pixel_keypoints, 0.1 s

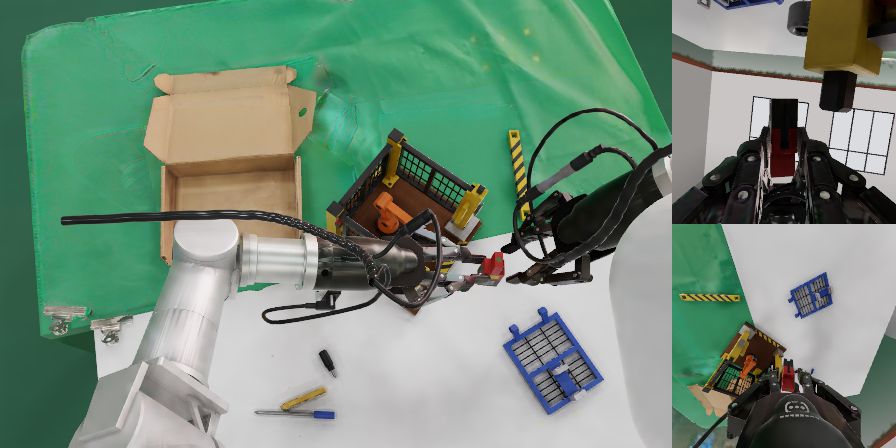R 241 53 776, -48 40 78, 4 90 -43, 38. L 196 62 793, 97 6 24, -6 -90 44, 23. Camera 988, 0 -33 -94

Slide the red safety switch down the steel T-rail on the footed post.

R748507500672527501680590499 L560561498641557490643576503
